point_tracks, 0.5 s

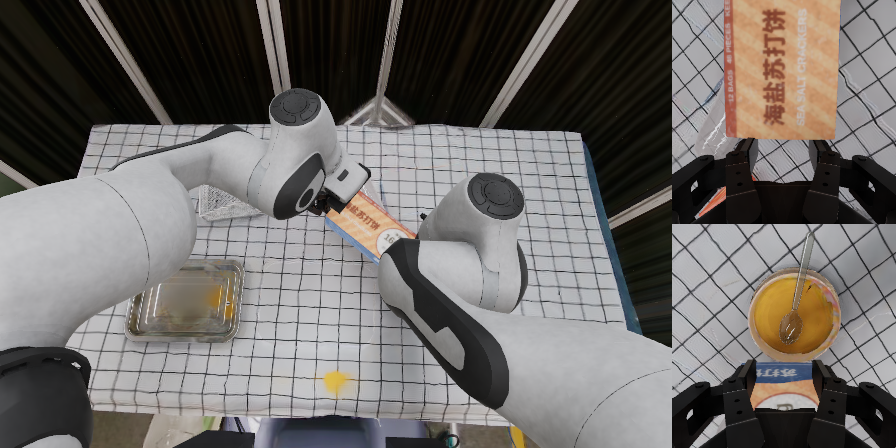R 166 75 742, -8 33 94, -65 69 -30, 50. L -4 -56 791, 15 31 94, -64 76 -15, 46. Camera 855, 1 -37 -93
0: (437.0, 243.8, 0.630)
1: (427.0, 248.2, 0.753)
2: (406.9, 273.0, 0.732)
10: (324.2, 174.4, 0.678)
11: (324.6, 209.9, 0.786)
12: (343.9, 187.2, 0.796)

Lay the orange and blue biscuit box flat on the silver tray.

0: (404.5, 248.9, 0.625)
1: (396.8, 249.9, 0.750)
2: (379.3, 277.5, 0.728)
10: (290.5, 193.4, 0.662)
11: (297.9, 226.5, 0.770)
12: (315.1, 201.2, 0.780)
